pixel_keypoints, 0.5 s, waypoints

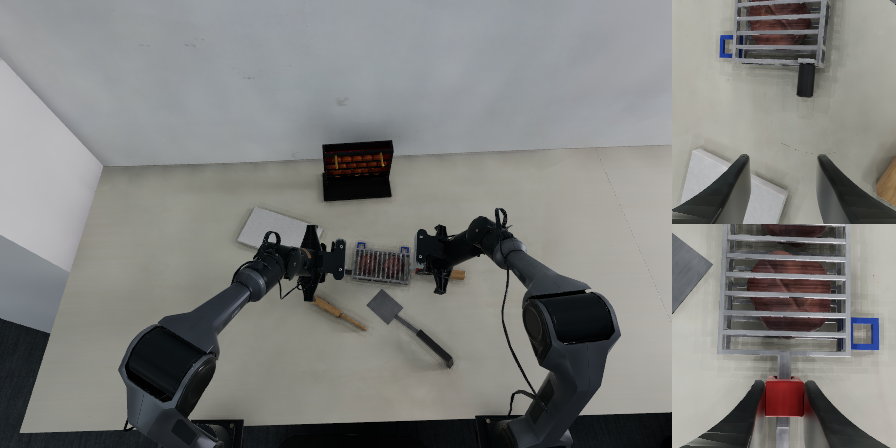R 211 105 925, -38 38 84, 14 -88 46, 20. L -30 93 884, 32 13 94, -3 99 -12, 35. Camera 915, -2 -46 -89

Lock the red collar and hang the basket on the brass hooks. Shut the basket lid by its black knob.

R648527399619544435621532421 L442565498464586498464546501
